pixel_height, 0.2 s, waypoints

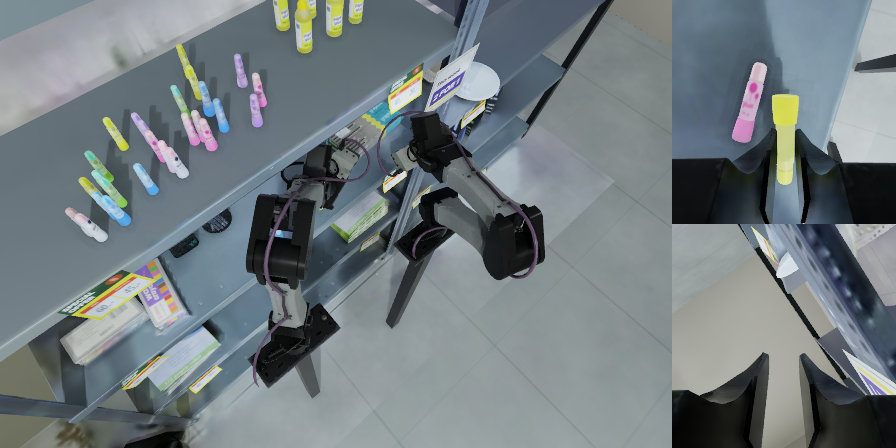R 296 834 742, 28 57 78, -52 -59 62, 24. L -20 924 600, 27 77 57, 82 13 -56, 14. Camera 967, 0 87 49, 100 0 0

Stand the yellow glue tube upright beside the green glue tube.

R446134132500500500499 L323201055496508524486
